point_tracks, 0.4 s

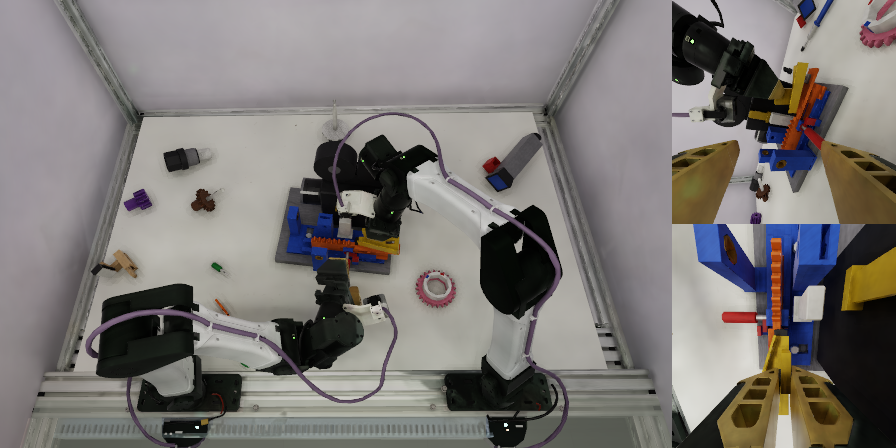R 81 14 977, -23 48 85, 13 -85 51, 8. L 23 104 906, 30 -67 68, 26 74 62, 80. Camera 966, -2 -49 -87
0: (392.4, 201.6, 0.875)
1: (373.3, 236.3, 0.970)
2: (374.4, 225.2, 0.984)
10: (328.8, 326.1, 0.824)
11: (353.5, 292.6, 0.937)
12: (341.1, 258.7, 0.875)

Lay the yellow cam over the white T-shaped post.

0: (402.6, 205.3, 0.880)
1: (375.5, 235.1, 0.975)
2: (376.2, 227.0, 0.985)
10: (328.8, 326.1, 0.824)
11: (353.5, 292.8, 0.937)
12: (341.2, 258.7, 0.875)
